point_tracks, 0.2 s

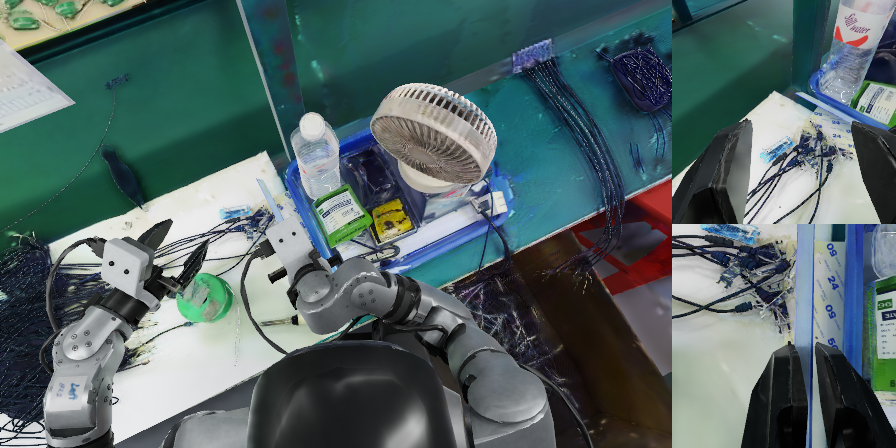R -67 40 658, -30 -35 88, 87 -49 10, 10. L -206 16 548, 42 -73 54, 89 43 -11, 55. Camera 720, 0 -25 -97
0: (314.0, 284.2, 0.552)
1: (287.3, 253.1, 0.656)
2: (303.2, 244.1, 0.659)
10: (123.0, 309.7, 0.483)
11: (208.9, 247.8, 0.544)
12: (161.9, 223.7, 0.552)

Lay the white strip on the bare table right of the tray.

0: (313.3, 283.7, 0.550)
1: (288.1, 251.6, 0.655)
2: (300.0, 244.8, 0.657)
10: (123.2, 309.7, 0.483)
11: (209.1, 247.8, 0.544)
12: (161.6, 223.6, 0.552)
